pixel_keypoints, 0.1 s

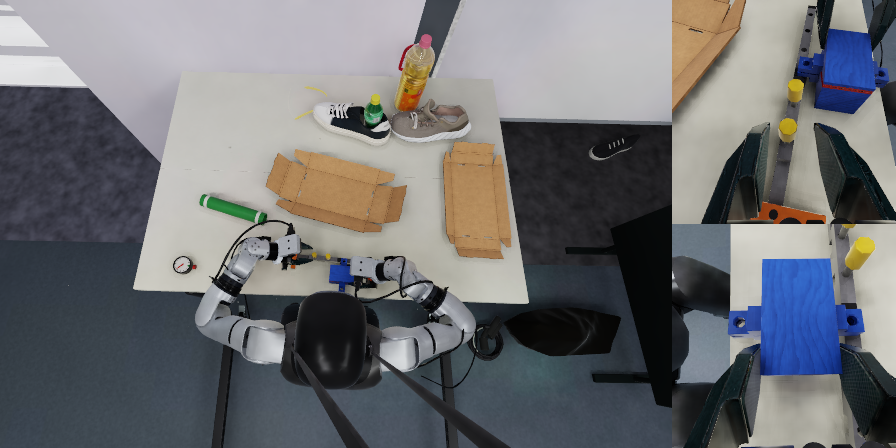R 48 145 961, -70 18 70, 9 -94 33, 46. L -76 86 956, 84 11 53, 8 94 -33, 30. Camera 1000, 2 -33 -95

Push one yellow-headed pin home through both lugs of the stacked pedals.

R550571499516581507516570492 L437540510476556511475534508
